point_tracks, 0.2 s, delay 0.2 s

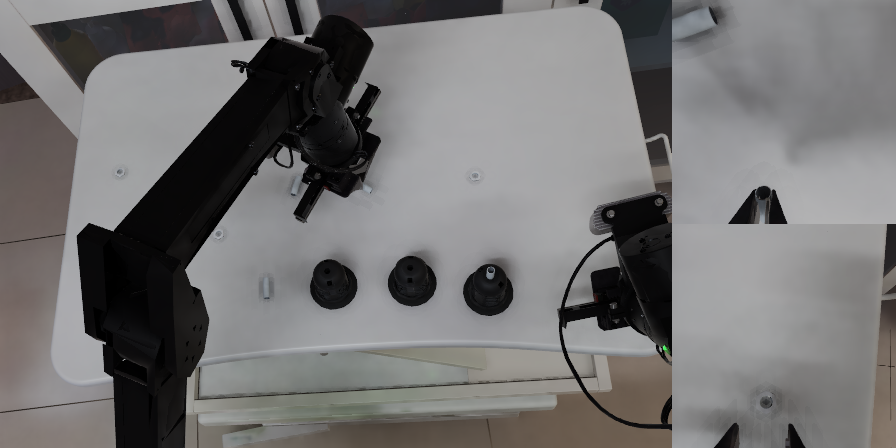R 302 57 822, 2 -18 98, 98 -20 -6, 24. L 24 -51 909, 27 34 90, 50 -85 17, 7. Camera 849, -13 -40 -90
0: (666.4, 311.4, 0.704)
1: (600.7, 282.3, 0.824)
2: (641.8, 274.2, 0.821)
10: (327.6, 134.9, 0.801)
11: (361.9, 170.8, 0.912)
12: (350.4, 190.0, 0.907)

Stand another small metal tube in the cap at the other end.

0: (666.3, 311.3, 0.704)
1: (600.1, 282.4, 0.824)
2: (642.3, 274.0, 0.821)
10: (320.3, 196.1, 0.747)
11: (346.3, 199.5, 0.864)
12: (335.8, 214.1, 0.865)
